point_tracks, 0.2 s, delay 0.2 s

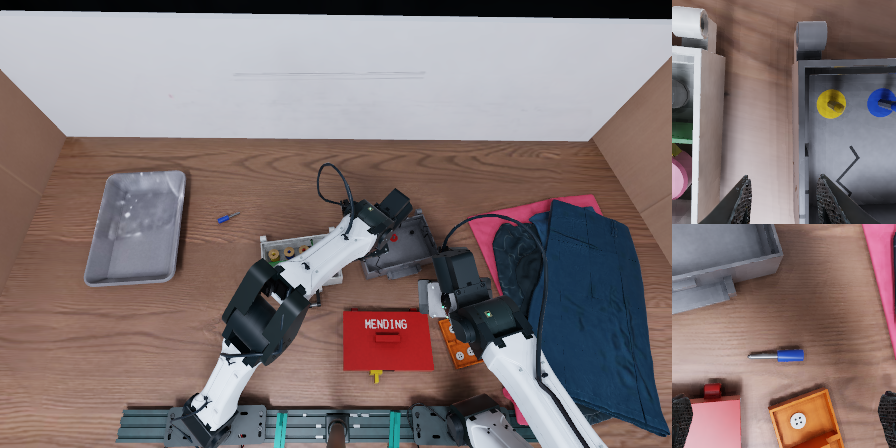R 238 136 746, 17 -4 98, 98 -6 -18, 87. L 54 58 865, -7 20 98, 97 -21 11, 30. Camera 876, 1 -45 -89
0: (459.7, 304.2, 0.627)
1: (423.6, 290.0, 0.755)
2: (477.2, 288.6, 0.736)
10: (365.8, 240.4, 0.747)
11: (368.2, 245.8, 0.868)
12: (348.2, 250.4, 0.862)

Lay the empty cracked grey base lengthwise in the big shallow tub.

0: (476.1, 304.9, 0.621)
1: (437.8, 291.6, 0.750)
2: (492.5, 287.7, 0.729)
10: (369.5, 241.3, 0.751)
11: (372.0, 245.8, 0.872)
12: (352.3, 250.5, 0.867)
